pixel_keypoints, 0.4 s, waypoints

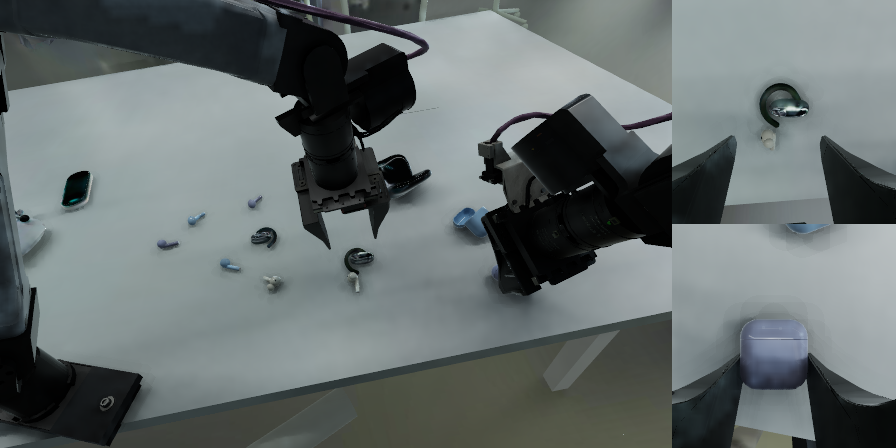R 240 68 475, -12 28 95, 91 -35 22, 46. L 19 11 507, 15 52 84, 97 -23 -2, 62. Camera 427, -10 -71 -70

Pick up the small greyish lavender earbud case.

R752552502667589506695568497 L501432501540503500487522500
